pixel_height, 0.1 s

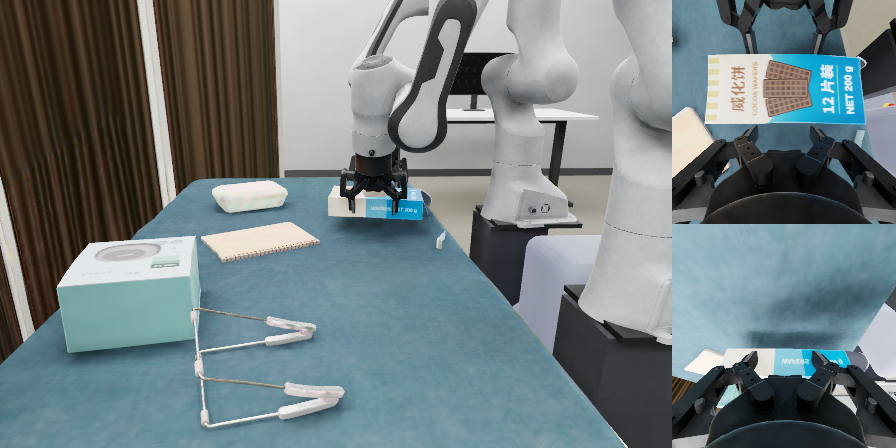R 99 298 1150, -10 82 -57, 99 2 -15, 85. L 83 299 1030, 5 94 34, 99 0 -14, 81. Camera 360, 0 31 95, 100 0 0

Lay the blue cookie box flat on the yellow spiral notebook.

R364197063499493499500 L363209064500493500500
